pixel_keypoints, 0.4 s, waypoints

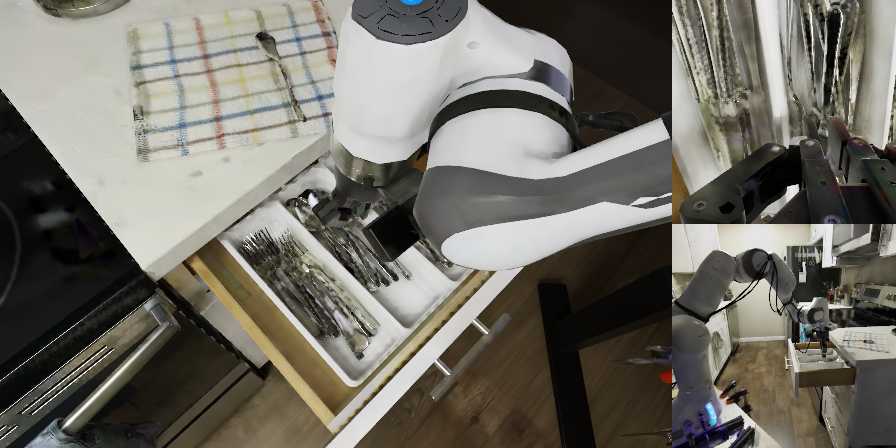R 27 -13 585, -6 38 92, -81 52 -26, 14. Camera 429, 0 -45 -89

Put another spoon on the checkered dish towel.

R524440531522486526503505526
